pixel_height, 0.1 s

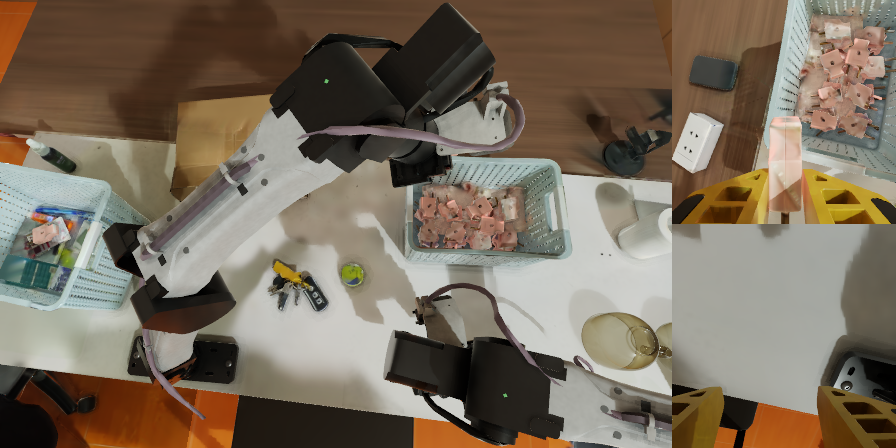R 136 613 -30, -1 100 4, 98 1 18, 49. L 115 430 246, 48 83 30, 12 28 -95, 15. Camera 719, -4 95 32, 100 4 0

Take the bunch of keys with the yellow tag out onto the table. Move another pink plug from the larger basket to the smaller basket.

R443368098495499498501 L456152262505505497485
